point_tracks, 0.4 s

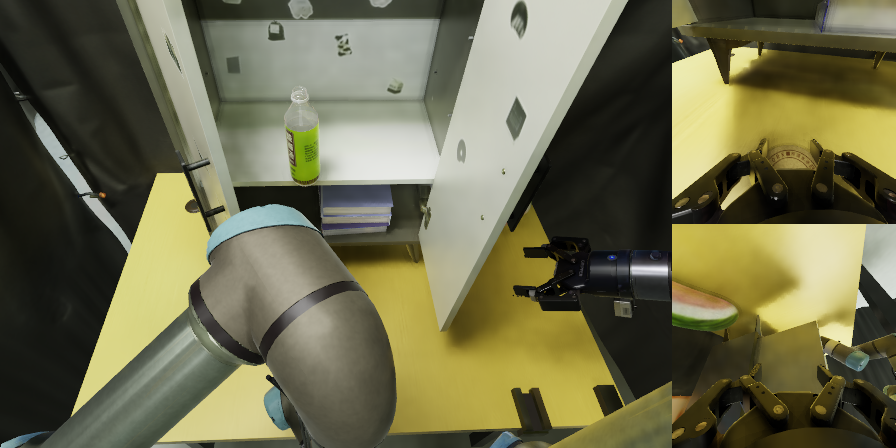R 338 87 740, -73 5 68, -47 69 -55, 88. L -44 220 996, -20 -11 97, 96 -22 17, 70. Camera 932, 1 -62 -78
0: (595.7, 273.0, 0.658)
1: (525.5, 249.8, 0.770)
2: (513.0, 293.8, 0.710)
10: (326.9, 330.7, 0.879)
11: (335.6, 308.1, 1.004)
12: (300.6, 317.4, 0.988)

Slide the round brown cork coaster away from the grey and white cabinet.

0: (595.7, 273.1, 0.658)
1: (525.4, 249.8, 0.770)
2: (513.0, 293.9, 0.710)
10: (334.0, 356.7, 0.844)
11: (342.5, 330.0, 0.969)
12: (306.2, 339.6, 0.953)
